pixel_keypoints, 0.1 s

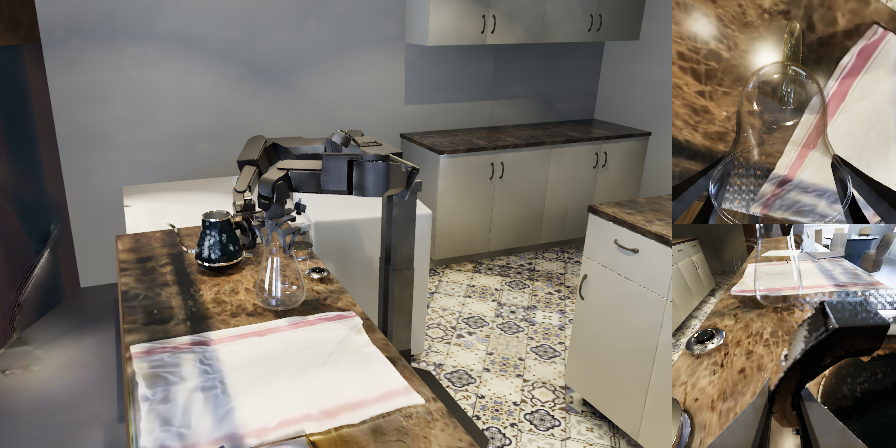R -269 37 1966, 30 58 -76, -95 13 -28, 19. L -160 61 1647, 3 94 34, 71 21 -67, 85. Base. Camera 811, 0 -94 -34

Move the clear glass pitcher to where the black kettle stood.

R408491489418523487411524490 L441472506452537517437530498 B500500500
